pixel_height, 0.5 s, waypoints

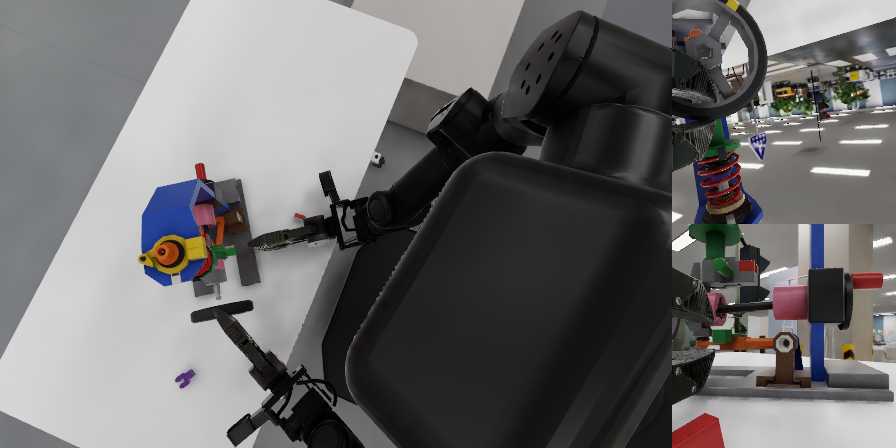R -179 898 113, -97 0 -22, 0 100 0, 25. L -222 809 -27, -67 -8 74, 17 -98 5, 16. Camera 958, 0 98 18, 100 0 0

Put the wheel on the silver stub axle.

R254246059500500500501 L218312152500500501484
